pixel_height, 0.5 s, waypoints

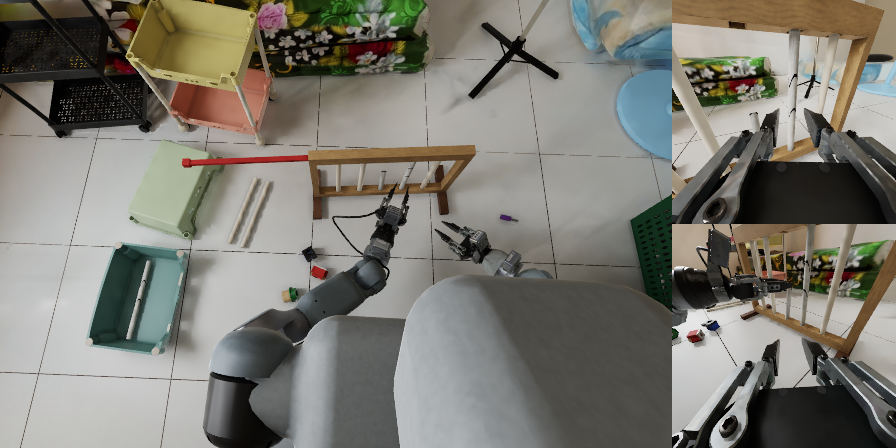R 323 1064 295, -68 34 65, 69 0 72, 33. L 201 1024 408, 36 7 93, 93 0 -37, 34. Camera 1201, 0 96 28, 100 0 0

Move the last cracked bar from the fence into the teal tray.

R441227136500500500501 L408173175500500499499
